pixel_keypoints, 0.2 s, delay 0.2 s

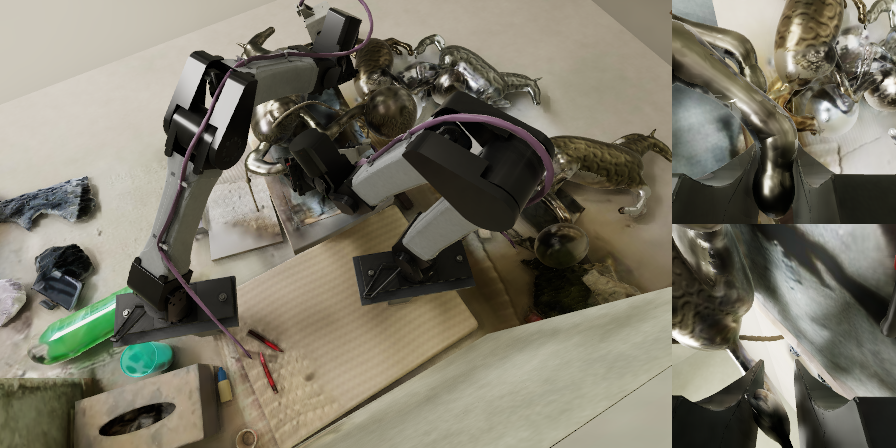R -109 -126 770, -44 -39 81, 18 85 50, 22. L 14 -365 868, 8 -53 84, 91 -30 -27, 17. Camera 946, 0 -38 -93

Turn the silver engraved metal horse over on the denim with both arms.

R477448518454421527456433512 L498293534501276535494281528
